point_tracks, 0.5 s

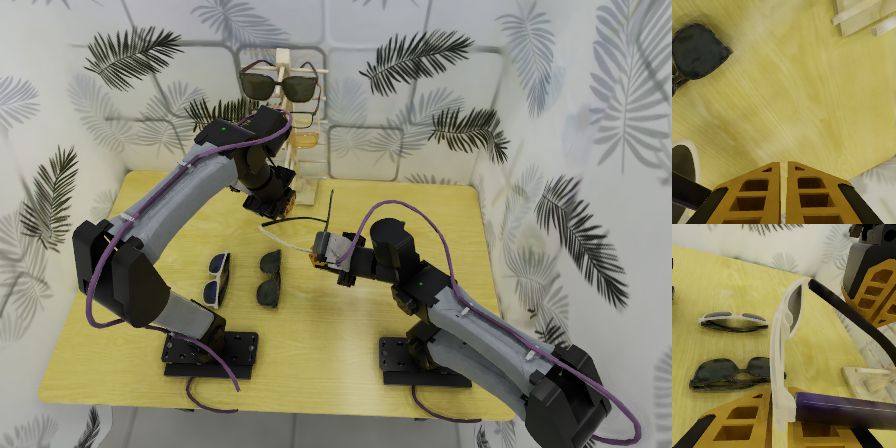R -41 58 773, -89 -13 45, 24 -95 19, 4. L -104 -33 804, 26 38 89, 46 -86 24, 0. Camera 871, 0 -52 -86
0: (371.1, 263.9, 0.720)
1: (313.8, 259.2, 0.771)
2: (316.8, 247.3, 0.776)
10: (260.7, 180.0, 0.698)
11: (288.0, 204.0, 0.806)
12: (283.3, 212.2, 0.802)

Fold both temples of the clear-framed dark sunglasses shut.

0: (371.0, 264.4, 0.720)
1: (314.0, 258.7, 0.772)
2: (316.4, 249.0, 0.776)
10: (270.8, 195.3, 0.672)
11: (297.5, 217.2, 0.781)
12: (293.1, 225.9, 0.776)
